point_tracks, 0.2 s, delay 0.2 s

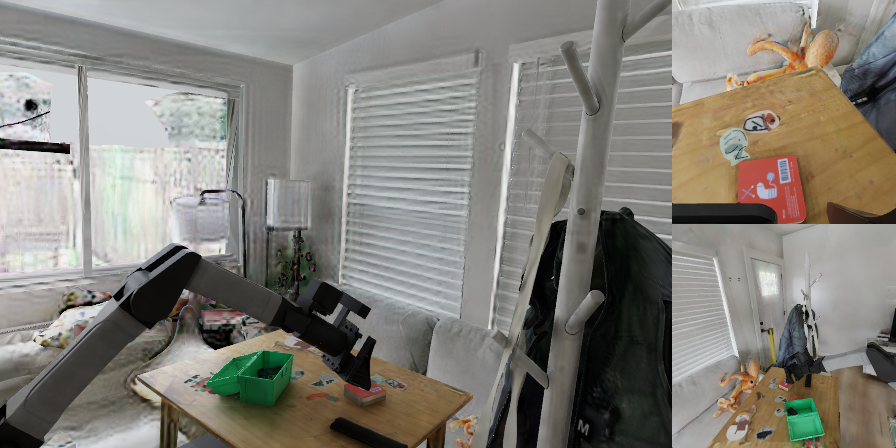R 45 333 960, 71 52 47, 46 16 -87, 74. Camera 502, 5 -99 -12
0: (315.9, 356.7, 0.904)
1: (346.3, 368.2, 1.001)
2: (368.0, 388.2, 0.919)

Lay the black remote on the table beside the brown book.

0: (321.7, 344.5, 0.872)
1: (370.3, 377.8, 0.900)
2: (361.3, 399.7, 0.826)
